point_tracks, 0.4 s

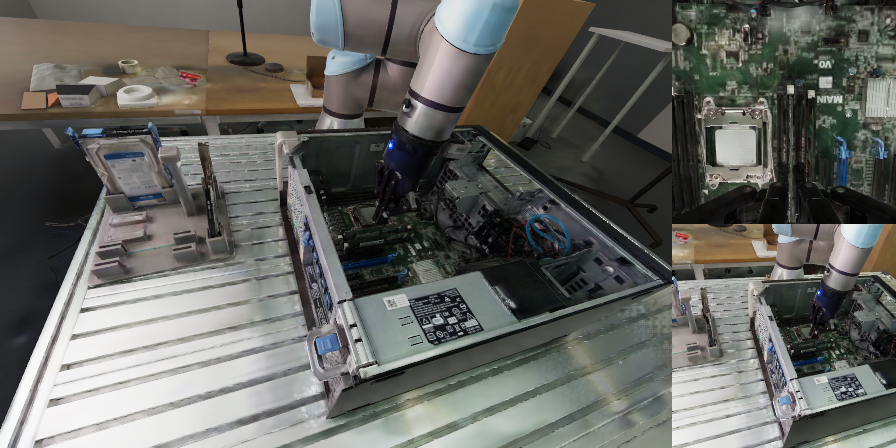R 84 -13 488, -20 69 70, 28 72 -63, 6. Camera 415, 12 -68 -72
0: (406.3, 161.1, 0.404)
1: (378.6, 211.8, 0.496)
2: (384.2, 221.9, 0.479)

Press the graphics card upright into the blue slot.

0: (408.4, 156.0, 0.396)
1: (379.5, 207.9, 0.489)
2: (386.0, 219.4, 0.470)
